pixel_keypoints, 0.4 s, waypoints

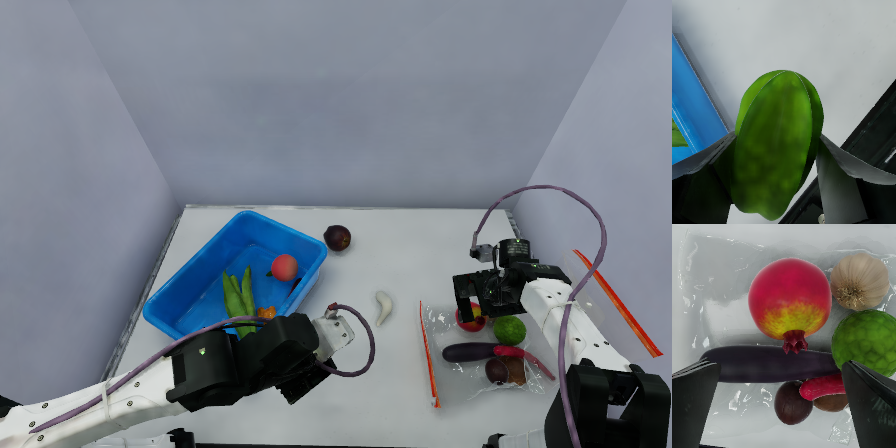R 341 207 812, -5 31 95, 99 -14 10, 90. L -60 255 641, 46 16 87, 53 74 -42, 56. Camera 864, -1 -66 -75

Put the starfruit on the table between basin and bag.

R670628504619639502666628505 L456775526500768524493739501
